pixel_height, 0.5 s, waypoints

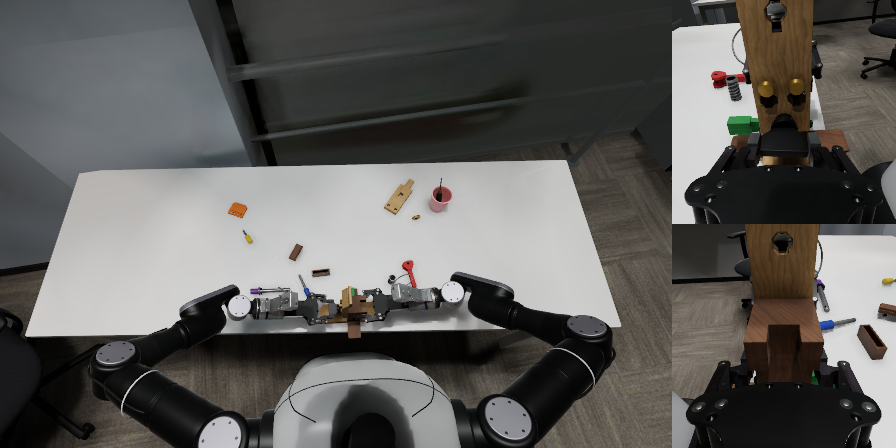R 49 1072 248, -97 25 -5, -5 0 100, 48. L -43 1083 244, 95 31 6, 4 8 -100, 38. Camera 1159, -2 90 43, 100 2 0

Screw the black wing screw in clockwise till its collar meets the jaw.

R361307087500501499457 L329309074543499502462
